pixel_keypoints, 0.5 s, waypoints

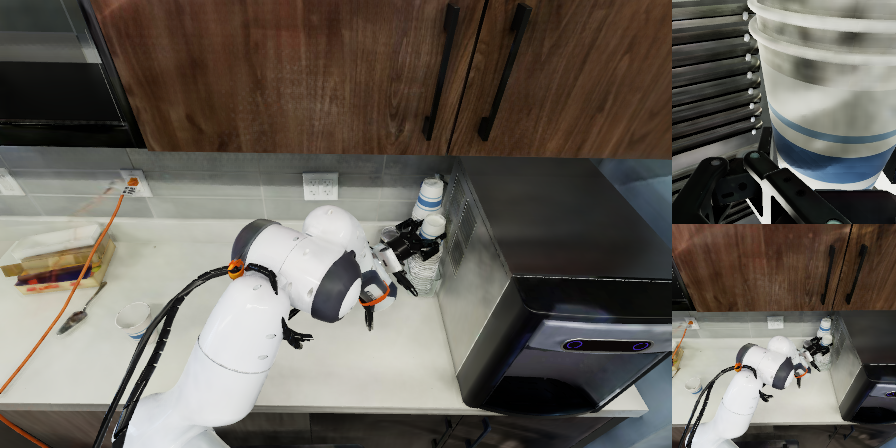R 297 9 1076, 86 -48 16, -46 -61 64, 73. Camera 1004, 2 -73 -68

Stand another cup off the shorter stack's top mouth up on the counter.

R565539516608523518590498512
